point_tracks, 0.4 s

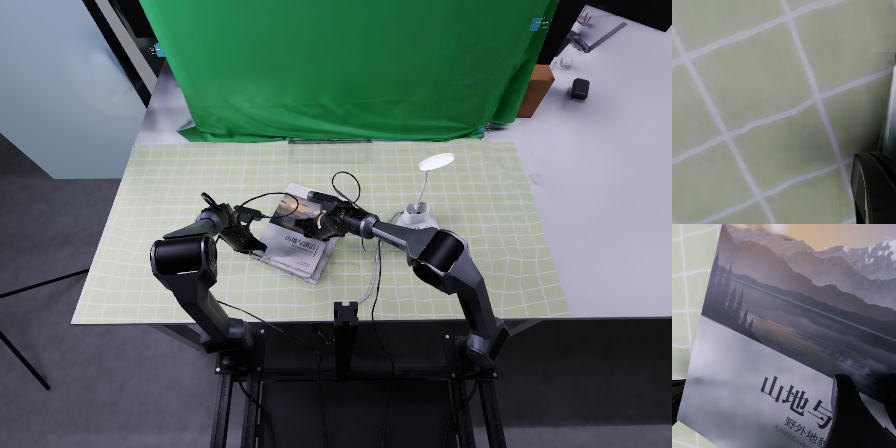R -71 26 1042, -39 21 90, 92 21 34, 22. L -249 79 1065, 15 44 88, 93 25 -28, 0. Camera 983, 0 -48 -88
0: (326.3, 224.5, 0.934)
1: (304.3, 231.5, 1.035)
2: (318.1, 234.5, 1.050)
10: (235.2, 233.7, 0.958)
11: (254.2, 251.7, 1.062)
12: (248.4, 249.9, 1.067)

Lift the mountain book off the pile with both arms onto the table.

0: (328.1, 225.2, 0.933)
1: (305.9, 232.2, 1.034)
2: (319.6, 235.1, 1.048)
10: (236.7, 235.7, 0.955)
11: (255.6, 253.6, 1.059)
12: (249.6, 251.7, 1.064)
